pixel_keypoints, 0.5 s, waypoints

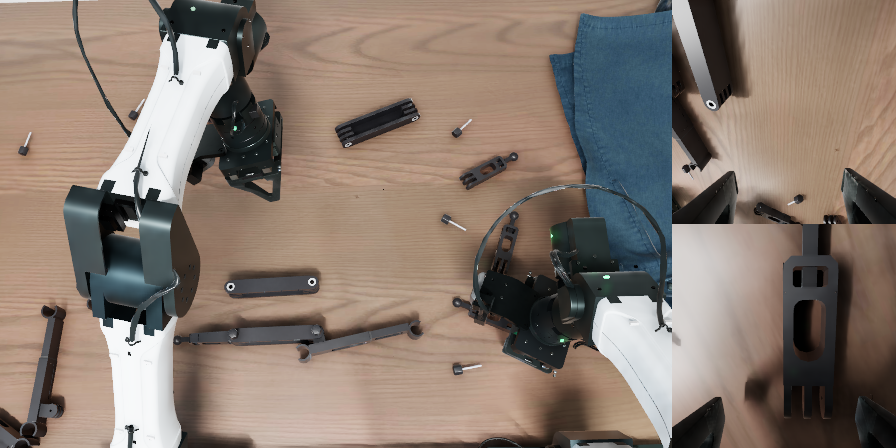R 248 144 879, -19 28 94, 40 -86 33, 62. L -83 -59 843, 27 57 78, -3 -80 59, 52. Camera 907, -2 -34 -94

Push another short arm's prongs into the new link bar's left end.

R720635514666690515685609512 L401337500
